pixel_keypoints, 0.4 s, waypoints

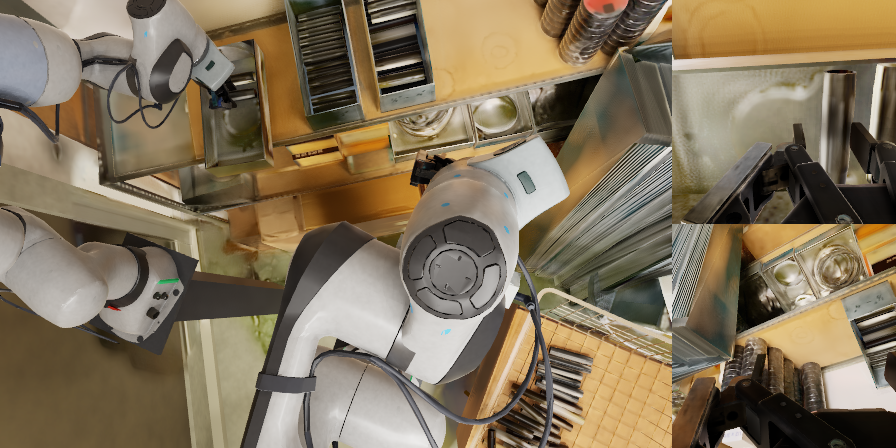R 186 -72 629, 31 -30 90, -93 -30 22, 87. L -244 -297 1099, 18 18 97, -7 -98 20, 41. Camera 1505, -17 -16 -97

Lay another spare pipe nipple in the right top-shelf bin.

R634451500682437499598402501 L379277522399293521401333521
